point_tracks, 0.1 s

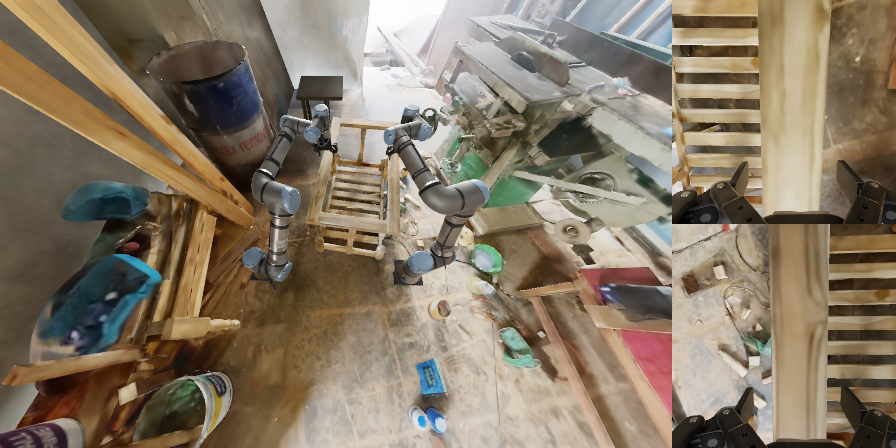R 384 -403 1194, 3 52 85, -99 -12 11, 87. L -61 -445 1239, 5 44 90, -99 -12 11, 87. Camera 1390, -1 -49 -87
0: (401.5, 143.9, 1.091)
1: (405.1, 161.3, 1.188)
2: (387.9, 159.9, 1.199)
10: (325.0, 141.3, 1.131)
11: (318.8, 155.8, 1.244)
12: (334.8, 157.1, 1.233)

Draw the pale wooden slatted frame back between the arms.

0: (401.0, 144.4, 1.096)
1: (404.7, 161.8, 1.192)
2: (387.4, 160.4, 1.204)
10: (325.0, 141.3, 1.131)
11: (318.8, 155.8, 1.244)
12: (334.8, 157.0, 1.233)
